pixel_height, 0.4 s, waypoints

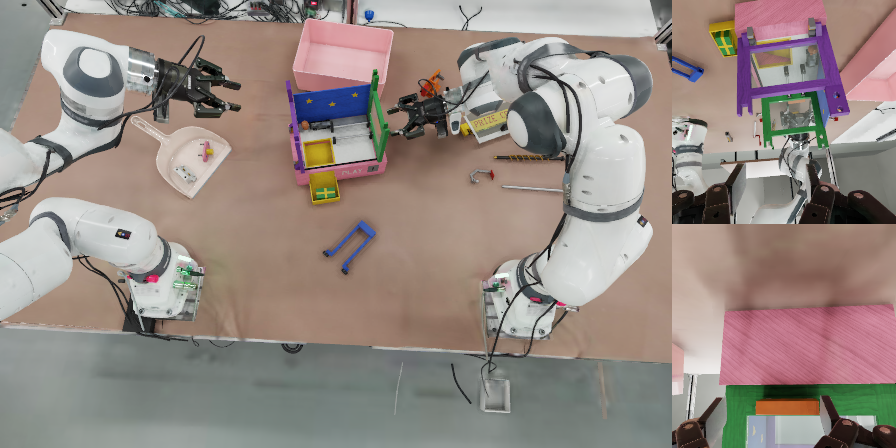R 179 986 680, -93 37 -9, 10 1 -99, 76. L -233 707 561, 83 54 13, -10 -9 99, 50. Camera 1090, 1 95 32, 100 -1 0

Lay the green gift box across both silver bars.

R401121125499498502499 L262115338521527527502
